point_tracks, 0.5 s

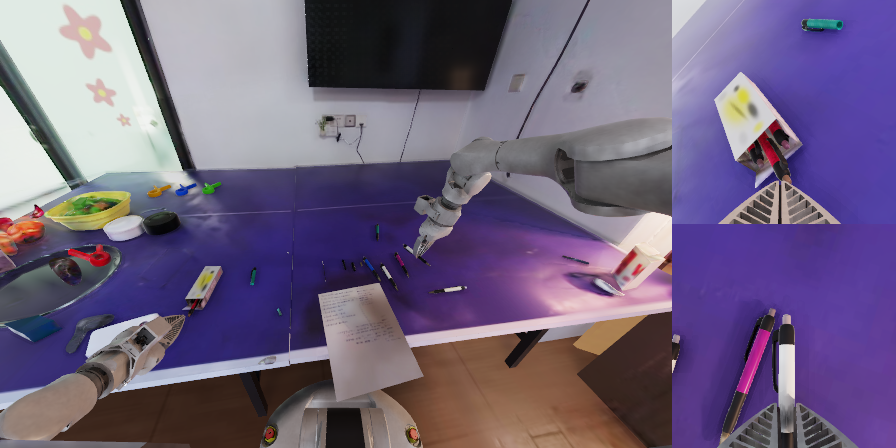R 299 106 834, -13 69 71, 89 -24 40, 9. L -438 269 640, -5 -3 100, 70 71 6, 0. Base. Camera 610, 1 -84 -55
0: (432.1, 231.0, 0.749)
1: (415.1, 254.3, 0.828)
2: (421.0, 252.0, 0.839)
10: (145.8, 343.9, 0.520)
11: (181.9, 322.5, 0.641)
12: (176.6, 317.6, 0.639)
base: (0.000, 0.000, 0.000)

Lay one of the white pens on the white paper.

0: (432.1, 230.9, 0.749)
1: (416.0, 253.9, 0.830)
2: (420.1, 252.3, 0.838)
10: (147.0, 344.5, 0.520)
11: (181.2, 324.6, 0.640)
12: (180.7, 317.5, 0.640)
